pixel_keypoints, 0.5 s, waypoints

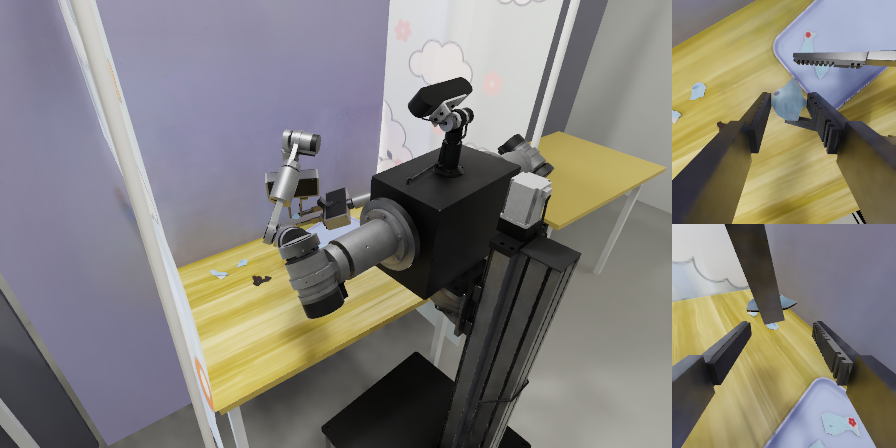R -121 -16 1379, -94 28 21, -1 -62 78, 51. L -135 -33 1354, 0 66 75, 99 -9 9, 29. Camera 940, 0 -83 -56

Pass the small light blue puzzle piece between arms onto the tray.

R495474491462500485462478490 L457447500466484500455486500
